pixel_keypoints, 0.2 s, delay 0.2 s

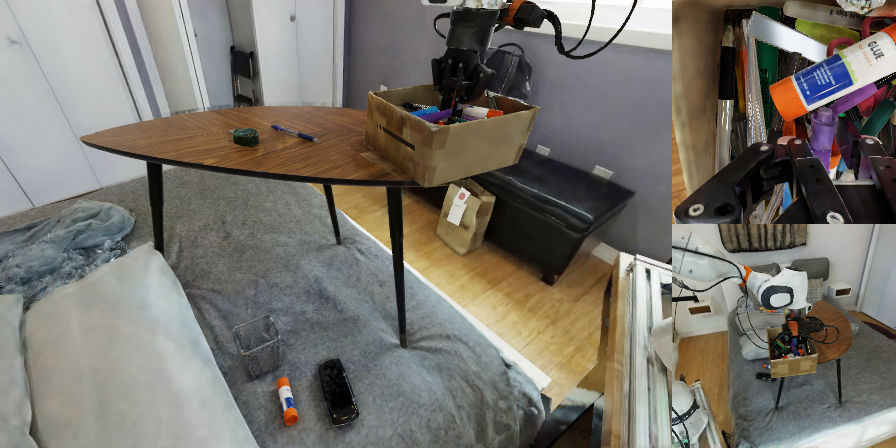R 223 -217 630, -2 79 61, 45 55 -71, 22. Camera 279, 2 -80 -60

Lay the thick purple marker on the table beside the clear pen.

R629227499609329487616334511
